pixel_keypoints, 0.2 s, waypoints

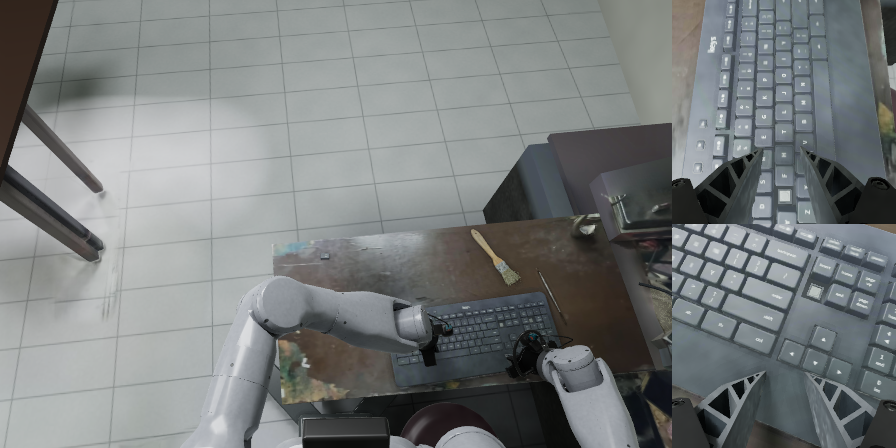R 460 337 1195, -18 10 98, 88 -43 20, 29. L 246 301 1190, 40 31 86, 15 91 -39, 29. Camera 1251, 1 -40 -91

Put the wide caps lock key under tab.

R703706501667701500684685502 L584667494597691492593658495
